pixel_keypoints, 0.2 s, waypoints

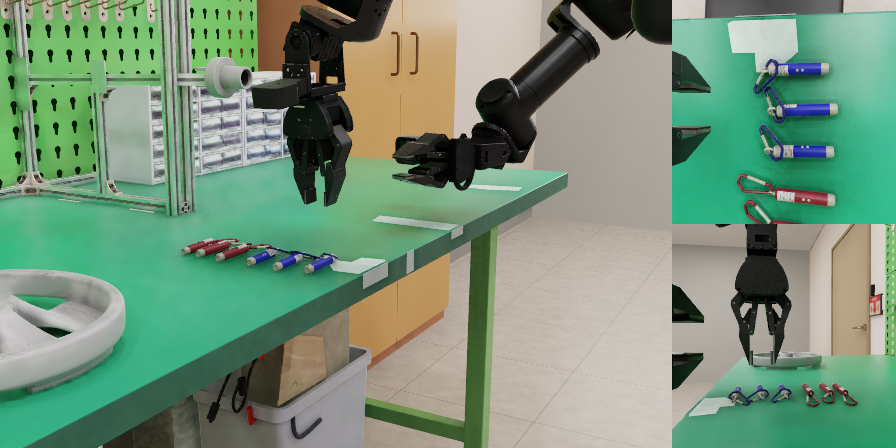R 105 -89 1254, -68 16 -72, 0 98 21, 25. L -23 -41 1173, 2 97 25, -87 -11 48, 27. Camera 297, 0 -98 -22

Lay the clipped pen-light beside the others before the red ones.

done
